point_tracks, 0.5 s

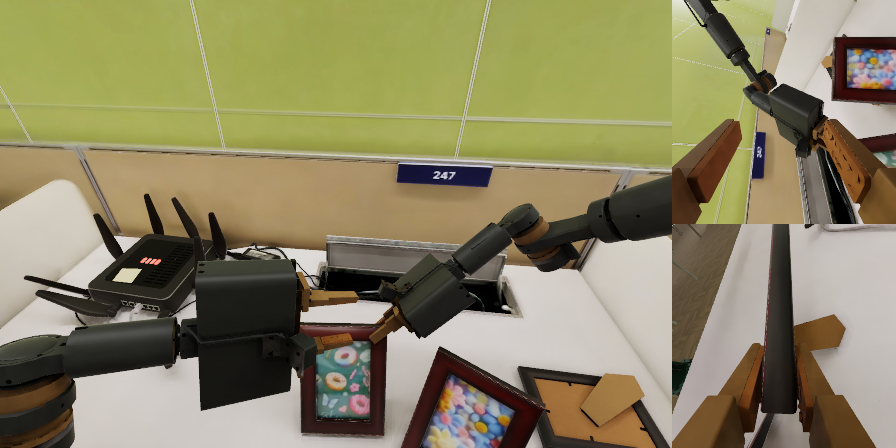R 66 173 513, -75 65 13, 4 -15 99, 14. L 8 106 356, 94 -1 33, -9 95 29, 46. Base. Camera 597, -1 -82 -57
0: (436.1, 284.8, 0.498)
1: (378.3, 337.2, 0.496)
2: (376.4, 327.0, 0.530)
10: (229.5, 333.2, 0.316)
11: (340.4, 344.5, 0.366)
12: (346.0, 292.8, 0.346)
base: (0.000, 0.000, 0.000)

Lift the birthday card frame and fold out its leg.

0: (436.1, 284.8, 0.498)
1: (379.2, 342.2, 0.481)
2: (375.7, 322.8, 0.545)
10: (229.6, 333.0, 0.316)
11: (340.5, 343.8, 0.365)
12: (346.0, 293.2, 0.347)
